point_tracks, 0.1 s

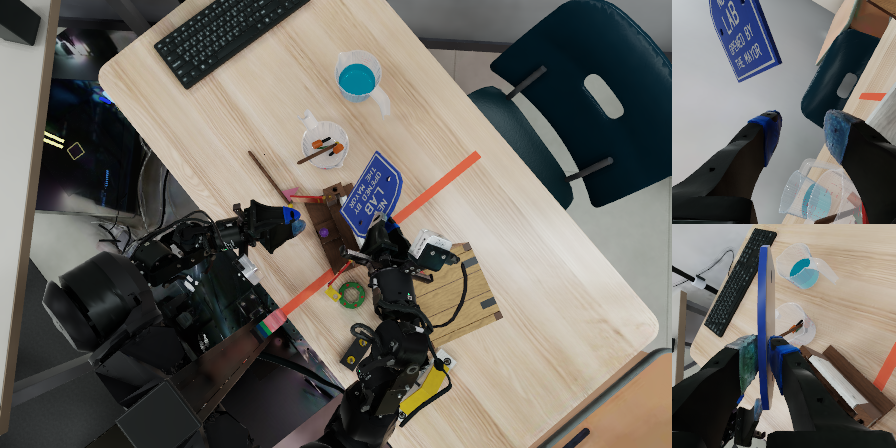R 69 -10 751, -7 -83 55, 80 28 53, 5. L -63 -7 878, 97 -19 -15, 22 46 86, 29. Camera 1074, 0 -6 -100
0: (393.0, 290.6, 0.685)
1: (376.0, 215.0, 0.744)
2: (388.6, 219.8, 0.757)
10: (235.2, 233.2, 0.896)
11: (303.9, 226.4, 0.899)
12: (296.0, 213.4, 0.857)

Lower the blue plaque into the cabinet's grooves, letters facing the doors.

0: (389.1, 283.3, 0.688)
1: (368.9, 213.3, 0.756)
2: (380.1, 216.1, 0.765)
10: (234.6, 232.9, 0.897)
11: (303.4, 226.3, 0.901)
12: (295.4, 213.0, 0.859)
